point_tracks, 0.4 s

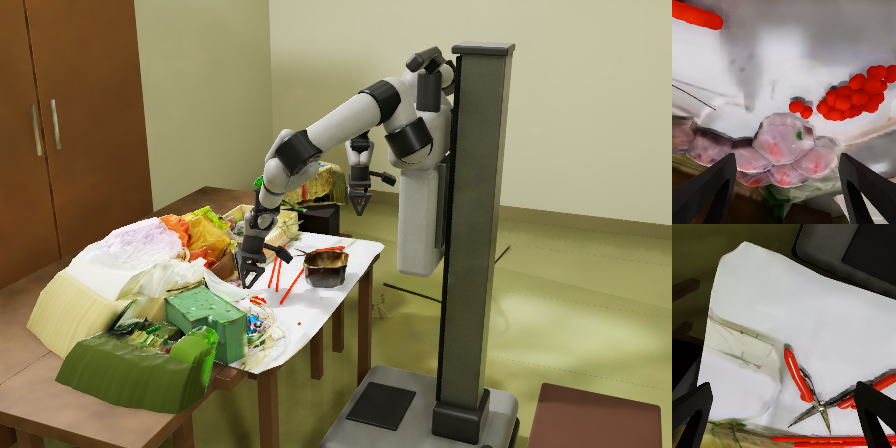R 70 -51 2162, 0 94 34, -1 34 -94, 89. L -241 152 1878, -24 93 27, 27 33 -91, 64. Camera 831, 0 -94 -34
0: (359.7, 169.1, 2.121)
1: (358.7, 201.7, 2.213)
2: (359.6, 213.1, 2.110)
10: (254.1, 239.6, 1.845)
11: (247.2, 288.3, 1.840)
12: (242.3, 275.5, 1.916)

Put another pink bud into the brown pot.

10: (253.0, 242.8, 1.849)
11: (245.7, 290.7, 1.847)
12: (241.6, 279.0, 1.916)
